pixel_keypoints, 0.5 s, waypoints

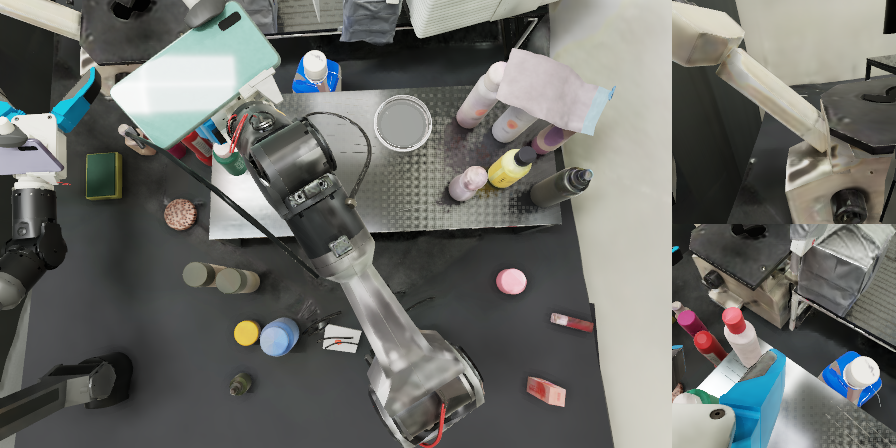R -165 -178 612, -40 -42 81, 80 -59 9, 78. L -500 -268 701, -11 -98 16, 99 -9 13, 157. Camera 855, -1 -15 -99

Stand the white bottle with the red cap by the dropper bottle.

R407343484363340485416286483 L208365500
